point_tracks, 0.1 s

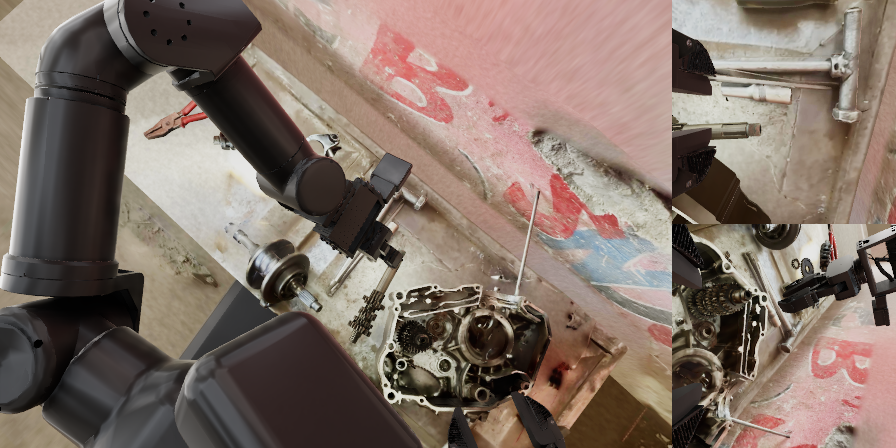R 228 265 750, -21 -70 68, 97 -25 4, 81. L 78 53 916, 25 27 93, 81 47 -36, 30. Camera 1007, 0 -16 -99
0: (519.4, 477.3, 0.669)
1: (452.2, 403.9, 0.749)
2: (514.4, 386.8, 0.752)
10: (364.8, 236.1, 0.805)
11: (388.5, 258.3, 0.907)
12: (366.3, 245.3, 0.925)

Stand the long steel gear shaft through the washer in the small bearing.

0: (524.9, 508.0, 0.667)
1: (459.5, 429.3, 0.749)
2: (522.2, 415.3, 0.752)
10: (377.2, 246.7, 0.814)
11: (398.4, 268.8, 0.916)
12: (376.2, 257.2, 0.933)
